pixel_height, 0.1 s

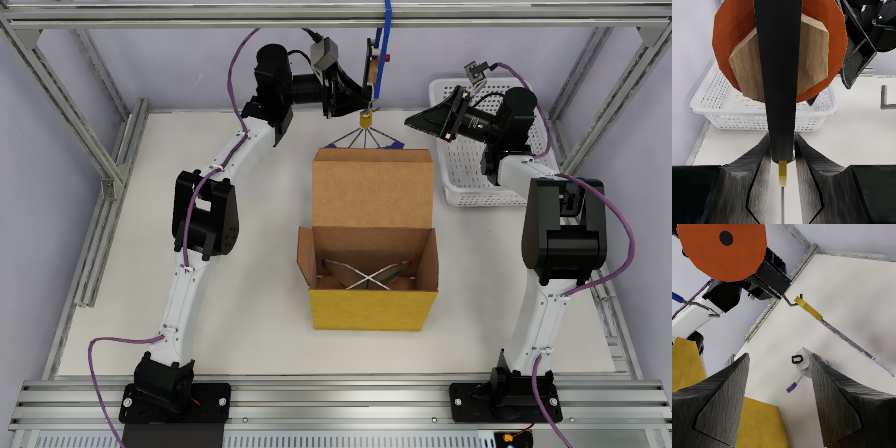R 151 708 664, -89 -3 45, 27 74 61, 53. L 57 693 715, 100 -5 5, 5 -2 -100, 18. Camera 954, -1 86 51, 100 1 0

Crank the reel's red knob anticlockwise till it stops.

R419092294462506520501 L366098261500500500482
